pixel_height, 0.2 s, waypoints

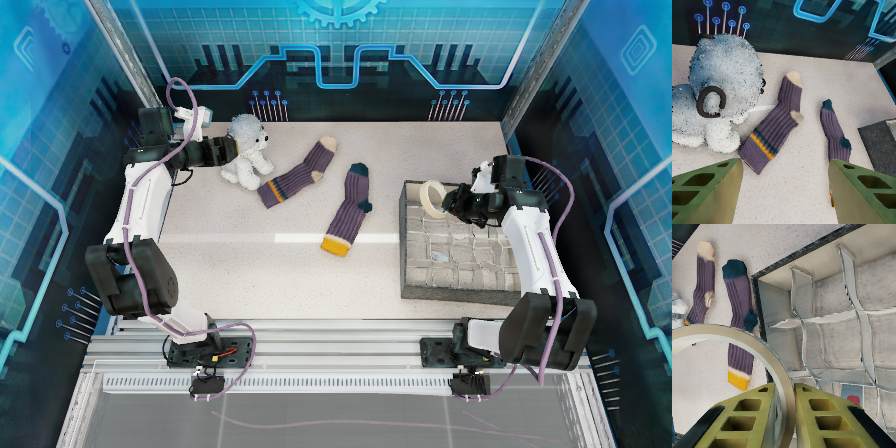R 276 763 487, -37 78 50, 82 53 -22, 10. L -266 689 607, 51 56 65, 85 -42 -30, 54. Camera 956, 0 87 50, 100 0 0

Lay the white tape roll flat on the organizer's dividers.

R477226153482498463490 L212144259519508536501
